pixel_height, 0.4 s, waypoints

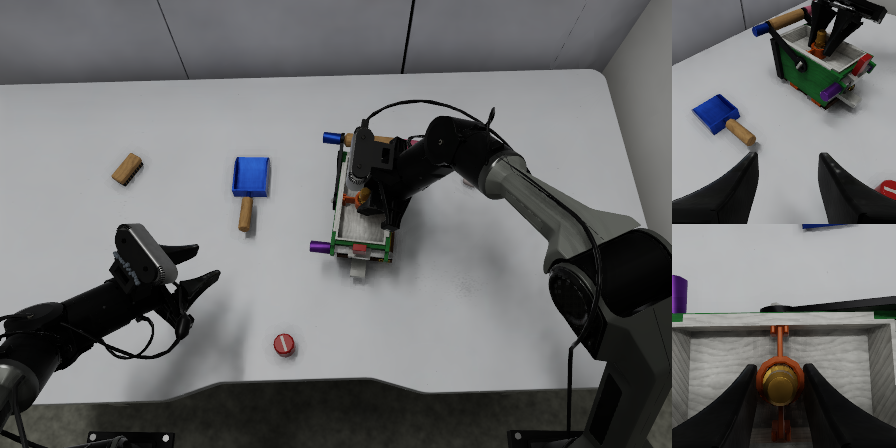R 43 758 372, -50 86 6, 13 1 99, 30. L -192 703 245, 64 53 56, 66 -1 -75, 43. Camera 853, -1 92 40, 100 1 0

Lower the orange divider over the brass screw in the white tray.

R367200092499501498519 L200265151500500500501
